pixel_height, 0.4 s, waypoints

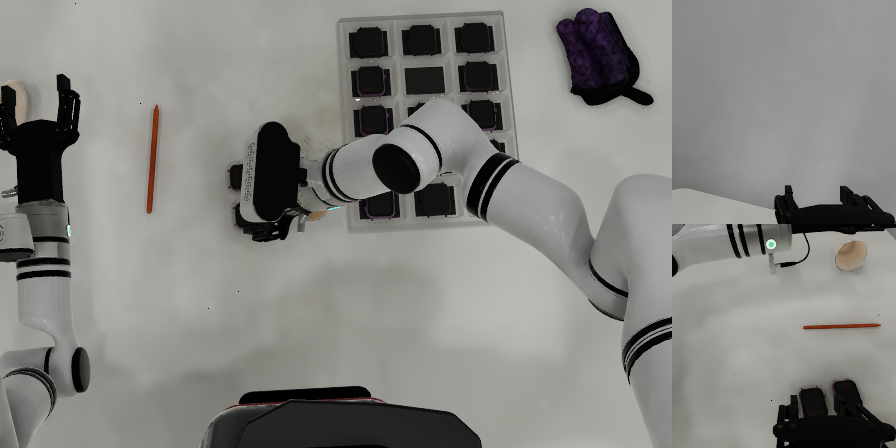R -98 981 252, -53 85 4, 6 -2 100, 45. L -348 892 368, -13 1 99, 97 -19 13, 62. Camera 1033, 0 97 23, 100 0 0

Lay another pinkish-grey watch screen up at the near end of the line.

R297208056500552500499
